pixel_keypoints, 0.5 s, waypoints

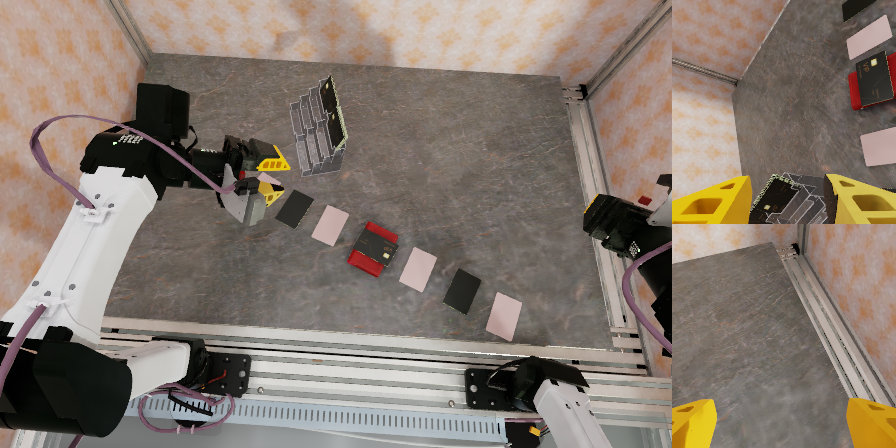R 430 -15 550, 30 -48 82, 93 35 -13, 66. L -89 -73 589, 88 4 47, -30 82 48, 37. Camera 780, 1 -37 -93

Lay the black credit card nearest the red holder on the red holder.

R823552502759468502822501500 L364418494440457494449405490
